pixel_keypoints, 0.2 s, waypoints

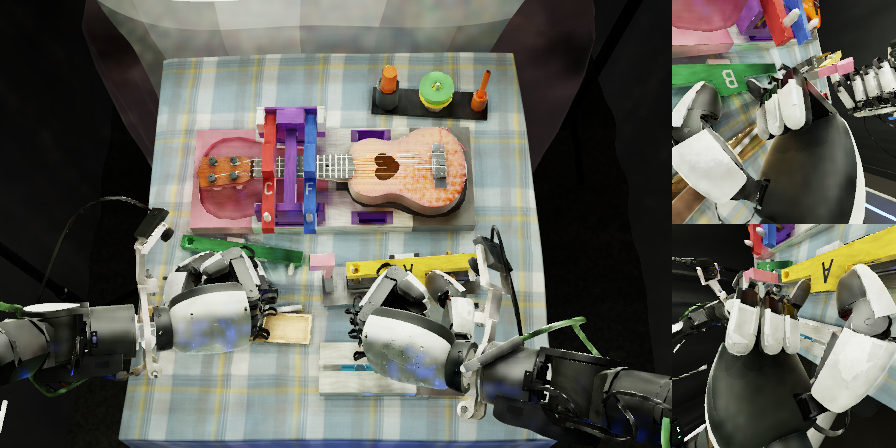R 83 67 810, 3 -20 98, 100 -1 -3, 33, tips 41 103 71, 45 49 83, 26 79 3, 39 82 -12, 57 74 -22. L -128 51 896, 12 -31 94, 99 13 -8, 35, tips 23 -103 81, 24 -46 86, 19 -76 14, 35 -76 4, 52 -75 -7. Camera 869, -3 -34 -94

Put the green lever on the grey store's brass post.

R581643502564591501582591503t500500500i500500500 L370620500405562502390559498t500500500
